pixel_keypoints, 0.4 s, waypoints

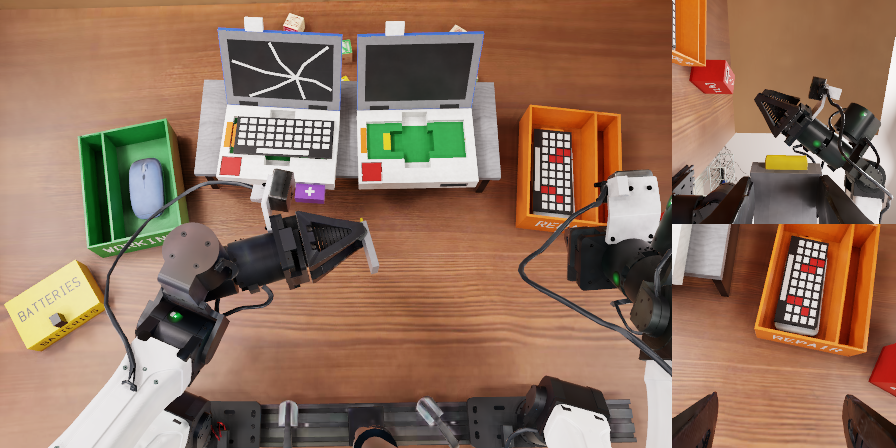R 326 14 707, 4 -32 95, 99 -8 -7, 62. L 21 15 664, 96 -26 8, 0 -32 -95, 33. Camera 902, -2 -31 -95

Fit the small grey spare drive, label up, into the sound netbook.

R791596497696517459746519503 L416542499516507502516510456
